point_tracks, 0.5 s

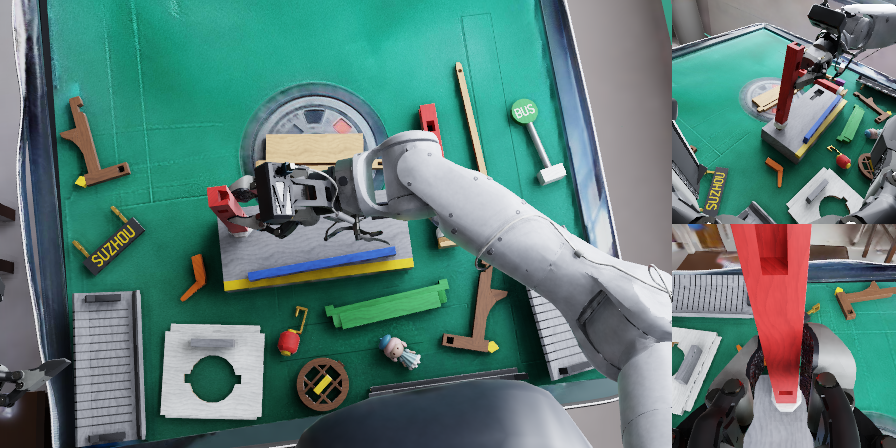R -136 -20 977, -96 17 22, -13 -98 18, 26. L -333 100 812, 71 -69 15, 70 66 -28, 120. Camera 1147, 0 -17 -98
0: (320.0, 192.9, 0.951)
1: (235.3, 225.4, 0.973)
2: (231.7, 192.0, 0.981)
10: (-51.2, 392.7, 0.794)
11: (72.4, 359.2, 0.793)
12: (-1.3, 271.4, 0.832)

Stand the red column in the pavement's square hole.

0: (320.5, 195.6, 0.965)
1: (235.9, 218.1, 0.989)
2: (234.4, 203.7, 0.993)
10: (-51.0, 392.8, 0.794)
11: (72.7, 359.3, 0.793)
12: (-1.6, 271.3, 0.832)
